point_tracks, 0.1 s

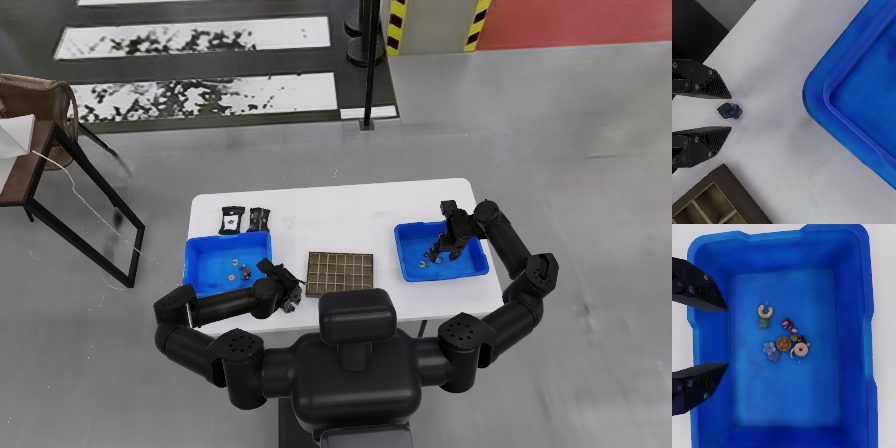R 380 124 1447, 0 49 87, 100 -6 4, 57. L -160 294 1451, 0 49 87, 69 -63 36, 30. Camera 1437, 0 -50 -87
0: (450.1, 243.4, 1.343)
1: (431.3, 259.3, 1.446)
2: (452.4, 257.9, 1.449)
10: (288.4, 294.1, 1.347)
11: (296.7, 300.7, 1.461)
12: (286.6, 310.4, 1.442)

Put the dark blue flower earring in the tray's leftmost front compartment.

0: (450.0, 243.4, 1.343)
1: (431.3, 259.2, 1.446)
2: (452.3, 257.9, 1.449)
10: (288.5, 295.0, 1.354)
11: (296.7, 301.7, 1.467)
12: (286.7, 311.3, 1.449)
